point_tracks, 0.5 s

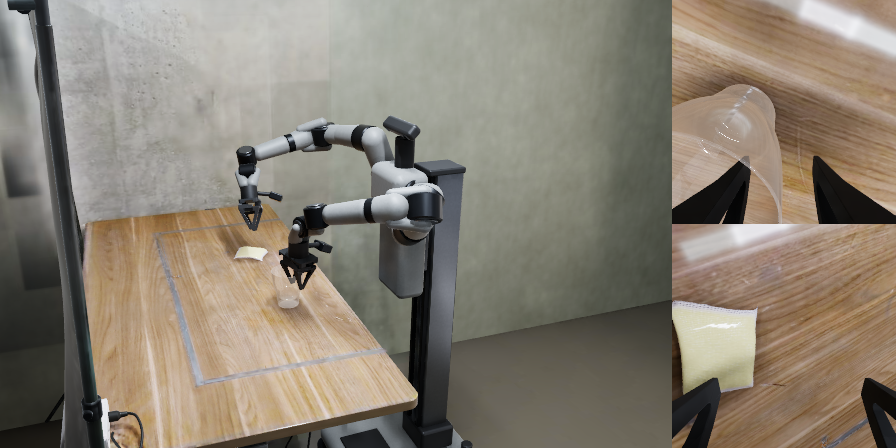R -276 9 2097, 12 99 -6, 2 -6 -100, 89. L -109 166 1778, -5 91 40, 65 34 -68, 40. Base. Camera 849, 0 -94 -34
0: (248.9, 191.0, 2.104)
1: (254.7, 227.5, 2.151)
2: (251.1, 225.7, 2.043)
10: (298.6, 244.5, 1.730)
11: (303.9, 287.1, 1.758)
12: (291.0, 278.7, 1.798)
base: (0.000, 0.000, 0.000)

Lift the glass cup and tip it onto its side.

0: (251.5, 188.9, 2.102)
1: (254.9, 226.5, 2.141)
2: (252.5, 222.3, 2.033)
10: (299.0, 245.0, 1.730)
11: (304.7, 287.7, 1.757)
12: (291.7, 279.4, 1.797)
